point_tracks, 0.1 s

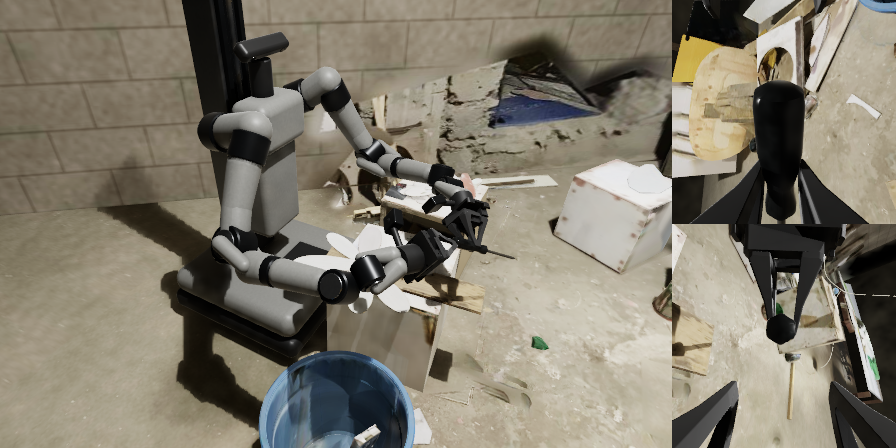R 224 58 844, 80 -9 59, 44 -57 -69, 56. L 307 46 908, 3 82 -58, -40 54 74, 20. Base. Camera 1064, 0 -83 -56
0: (402.7, 260.3, 0.773)
1: (432.4, 261.3, 0.870)
2: (455.2, 242.2, 0.817)
10: (461.9, 202.7, 0.977)
11: (467.3, 249.1, 0.923)
12: (479.1, 240.1, 0.893)
base: (0.000, 0.000, 0.000)

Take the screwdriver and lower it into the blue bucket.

0: (403.4, 258.3, 0.775)
1: (432.8, 258.8, 0.872)
2: (455.2, 239.7, 0.820)
10: (462.1, 202.6, 0.974)
11: (470.9, 246.6, 0.910)
12: (476.8, 242.0, 0.896)
